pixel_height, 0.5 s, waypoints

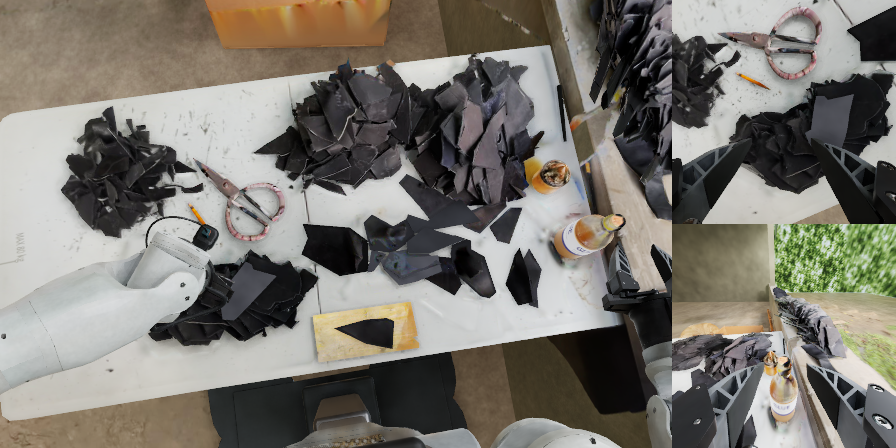R 466 766 145, 3 34 94, 100 -1 -3, 51. L -242 875 129, -9 98 16, 88 15 -45, 73. Camera 987, 0 97 24, 100 0 0

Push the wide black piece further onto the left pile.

R636254221500500500501 L244289061492519510499
